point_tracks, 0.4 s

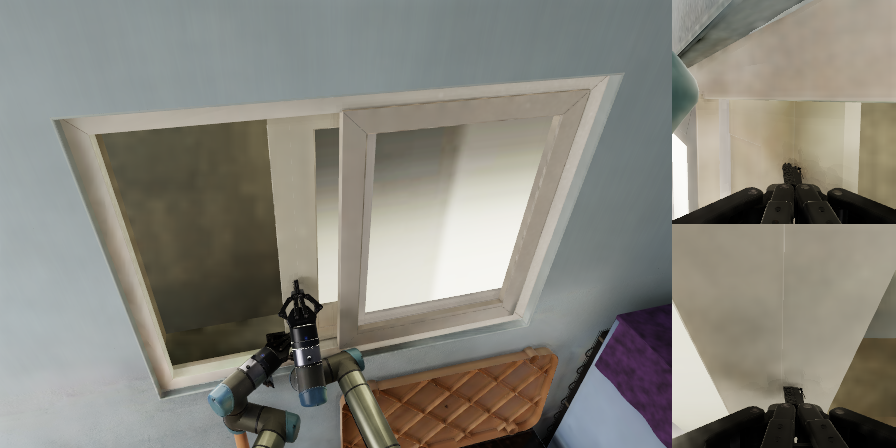R -112 171 1247, -18 -97 19, -97 14 -20, 1. L -116 334 1365, 62 -46 64, -79 -36 50, 0. Camera 1750, 0 -81 -58
0: (303.1, 327.7, 1.224)
1: (299.8, 284.1, 1.249)
2: (292.5, 285.3, 1.245)
10: (270.7, 357.5, 1.288)
11: (295.9, 330.6, 1.370)
12: (300.8, 333.7, 1.360)

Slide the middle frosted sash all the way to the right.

0: (297.7, 329.3, 1.225)
1: (294.2, 285.7, 1.250)
2: (287.2, 286.9, 1.246)
10: (264.7, 358.7, 1.286)
11: (290.2, 331.6, 1.368)
12: (295.0, 334.7, 1.358)
